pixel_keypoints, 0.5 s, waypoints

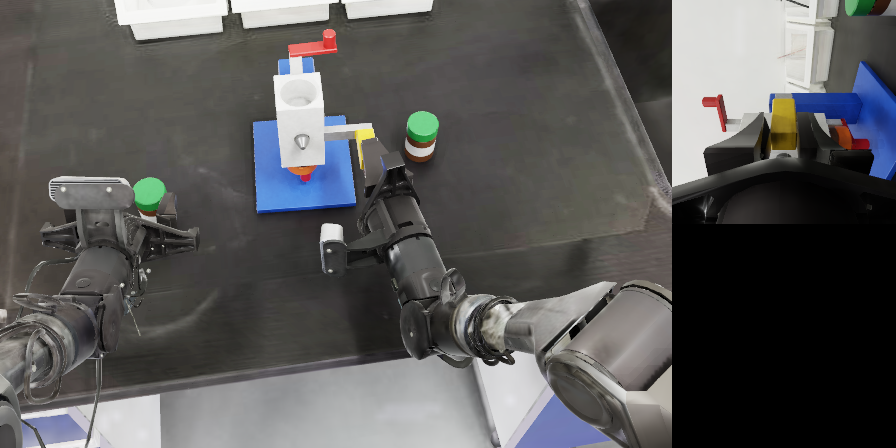R 40 -81 866, -31 -80 51, 0 53 85, 19. L -234 -25 866, 2 -53 85, -100 -3 1, 65. Camera 819, 0 -53 -85

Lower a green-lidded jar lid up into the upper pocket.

R571521500535383502534410498 L274561511265472510341476510
